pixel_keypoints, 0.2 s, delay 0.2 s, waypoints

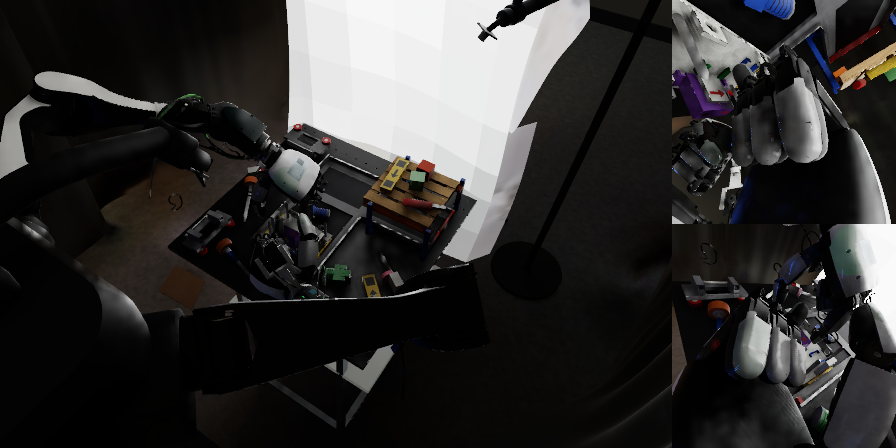R -89 -1 1012, 28 -79 54, 77 -15 -62, 46, tips 36 106 71, 37 36 77, 23 74 6, 39 72 -7, 54 70 -19. L -109 -17 1124, -22 94 28, 96 26 -9, 80, tips 31 -126 77, 34 -22 81, 19 -74 13, 34 -73 -1, 49 -73 -14. Camera 899, 0 -64 -77

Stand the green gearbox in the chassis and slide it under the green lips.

R450585505449505498471489485t500499500i500501500 L461408500473497500427479500t500501500i500499500
